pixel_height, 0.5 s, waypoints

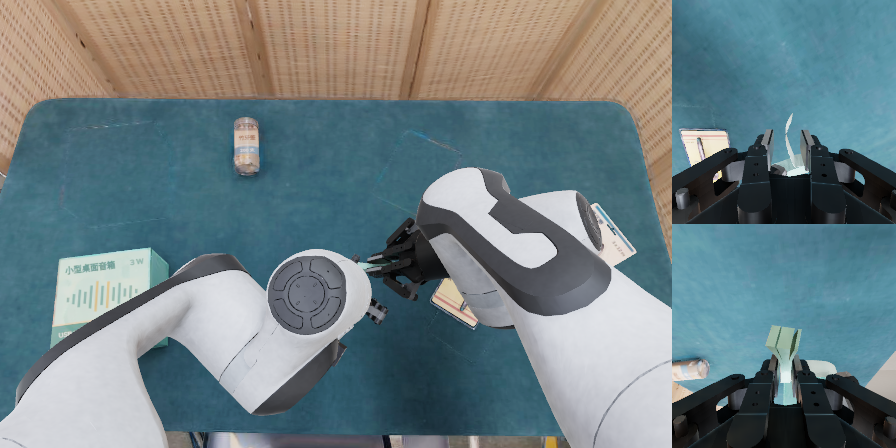R 68 712 214, -64 77 8, -12 0 -99, 11. L 22 704 168, 15 96 23, -84 -1 54, 26. Camera 876, 0 93 37, 100 0 0

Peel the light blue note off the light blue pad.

R379265163500499500489 L352291161500498500500
